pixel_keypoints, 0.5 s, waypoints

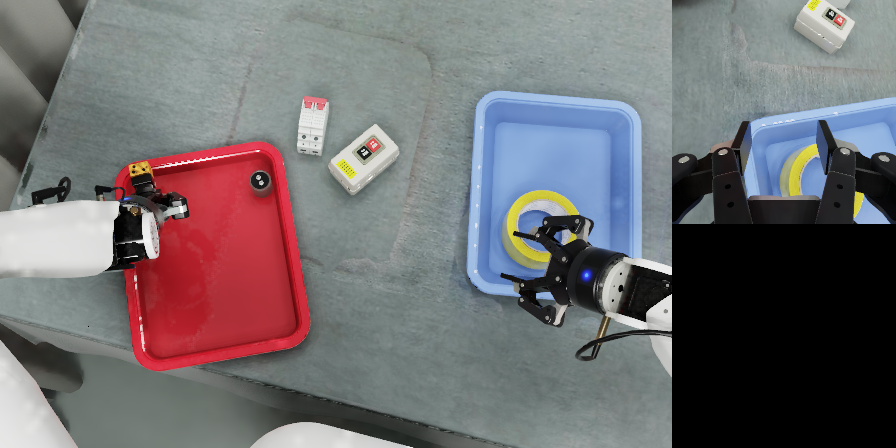R 237 43 1099, -56 -18 81, 30 -95 0, 54. L -276 -36 1219, -9 -29 95, -99 16 -4, 35. Camera 1237, 0 -26 -97

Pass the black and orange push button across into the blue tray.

R730567500649581499666496500 L350507477371467480384475477
